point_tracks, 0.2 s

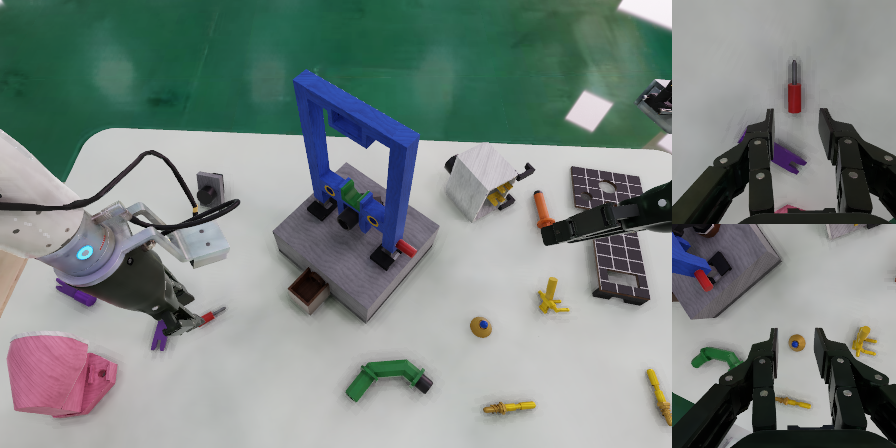R 263 12 477, -31 22 92, 94 -6 33, 29. L -216 130 612, 10 43 90, 52 74 -42, 36. Camera 651, -3 -49 -87
0: (674.9, 207.8, 0.366)
1: (547.1, 235.4, 0.469)
2: (579.3, 232.6, 0.485)
10: (149.7, 287.4, 0.505)
11: (197.7, 327.1, 0.601)
12: (183.7, 296.0, 0.624)

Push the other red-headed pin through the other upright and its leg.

0: (683.5, 209.3, 0.364)
1: (551.9, 233.6, 0.467)
2: (585.3, 235.3, 0.483)
10: (149.7, 287.5, 0.505)
11: (197.6, 326.9, 0.601)
12: (183.8, 296.3, 0.624)
